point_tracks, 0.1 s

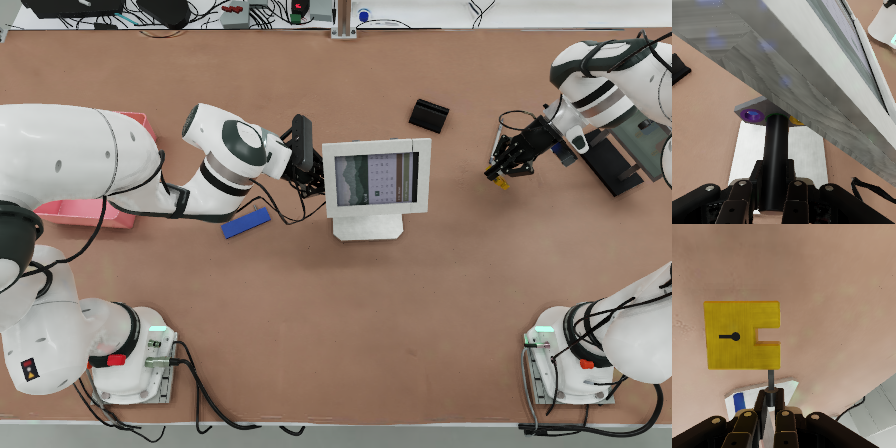R 397 -128 1026, -63 58 51, 23 77 -59, 12. L -9 -100 953, 73 25 64, 5 91 -41, 22. Camera 1036, 0 -36 -93
0: (532.7, 141.7, 0.964)
1: (488.6, 169.8, 1.035)
2: (494.2, 178.4, 1.016)
10: (291.5, 164.6, 0.876)
11: (332.4, 189.7, 0.944)
12: (331.6, 174.2, 0.961)

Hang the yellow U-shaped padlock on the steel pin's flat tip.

0: (526.1, 141.3, 0.969)
1: (481.0, 168.7, 1.028)
2: (483.7, 173.3, 1.014)
10: (292.2, 164.7, 0.875)
11: (333.0, 185.8, 0.947)
12: (332.6, 178.4, 0.956)
